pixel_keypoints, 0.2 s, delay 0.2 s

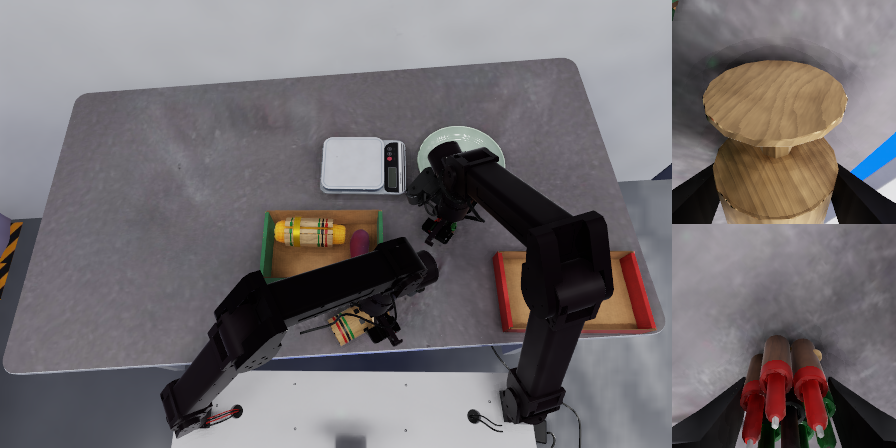R 240 6 910, 6 40 91, 63 -73 28, 48. L 50 189 840, -20 52 83, 49 79 -38, 57. Camera 878, -5 -41 -91

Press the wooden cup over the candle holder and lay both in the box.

R619466497598524495619484500 L539605465533657476516614471
